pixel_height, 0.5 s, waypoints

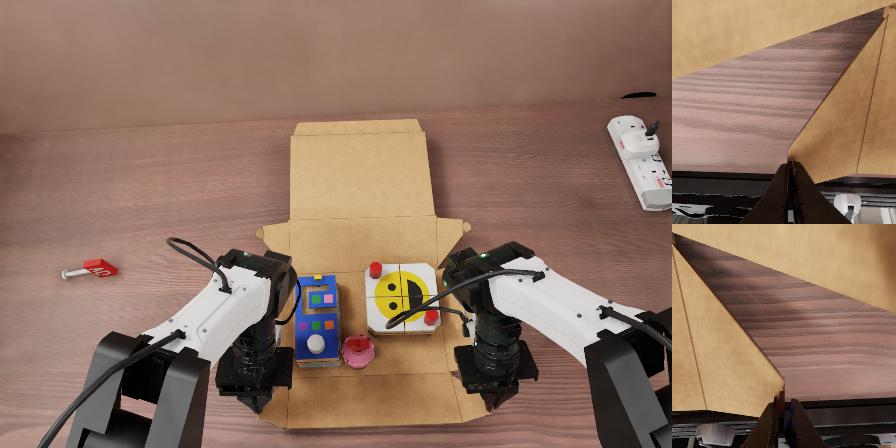R 214 839 168, 9 88 -46, 100 -7 6, 3. L -125 836 164, -5 90 -44, 100 6 -1, 3. Camera 898, -1 87 49, 100 1 0

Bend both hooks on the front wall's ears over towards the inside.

R491398061501495495497 L259405059498505507497
